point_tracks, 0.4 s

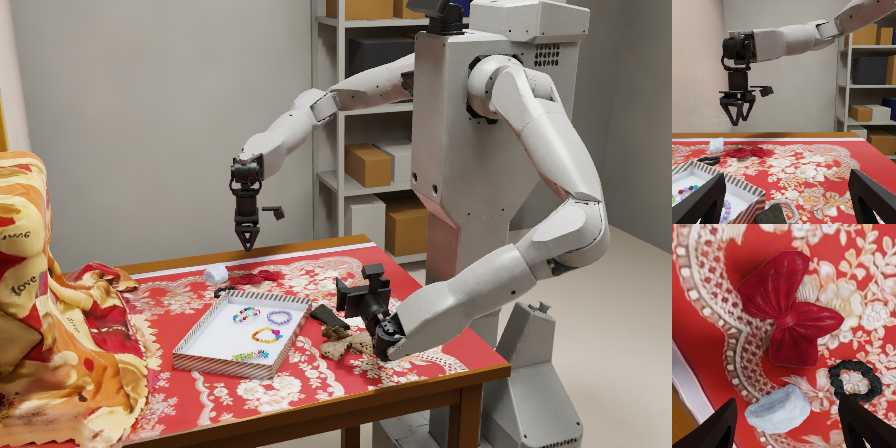R -247 55 2074, 0 94 34, 9 34 -94, 63. L 41 127 1696, -33 -55 77, 94 -11 32, 75. Camera 875, 0 -94 -34
0: (246.2, 202.9, 2.033)
1: (248.1, 238.4, 2.113)
2: (247.7, 249.1, 2.036)
10: (373.4, 313.0, 1.604)
11: (373.1, 276.5, 1.711)
12: (334.5, 282.2, 1.681)

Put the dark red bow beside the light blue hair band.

done
